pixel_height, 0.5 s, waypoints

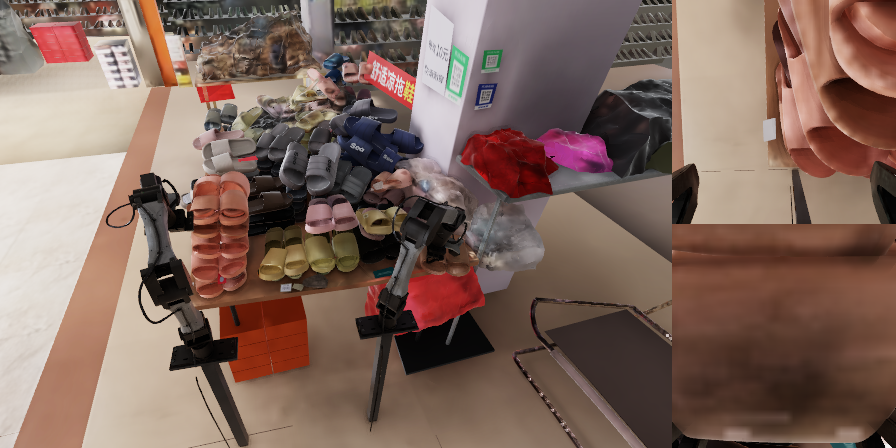R 380 1008 1037, -18 95 24, -12 22 -97, 79. L -531 749 881, -12 87 48, 98 3 19, 98. Camera 1072, 0 64 77, 100 0 0

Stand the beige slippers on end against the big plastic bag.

R432243108551500495495 L175230324
